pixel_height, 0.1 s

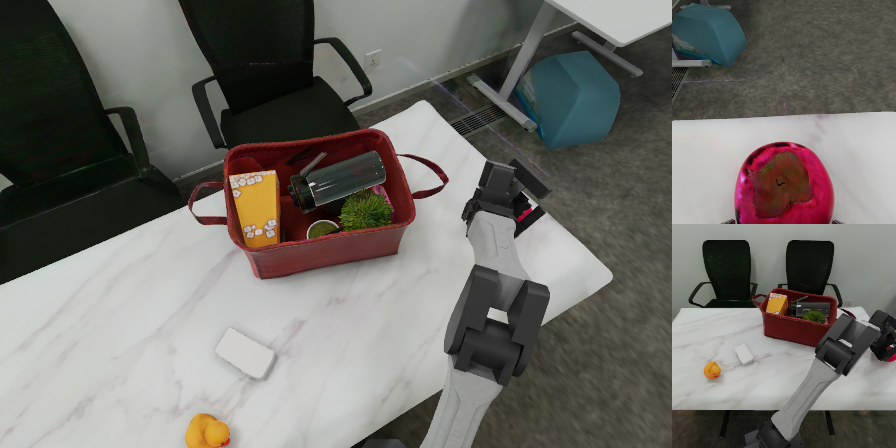R 400 737 449, 73 55 41, 49 -1 -87, 74. Camera 775, 0 86 51, 100 0 0

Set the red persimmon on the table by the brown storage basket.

R504219038500499500500
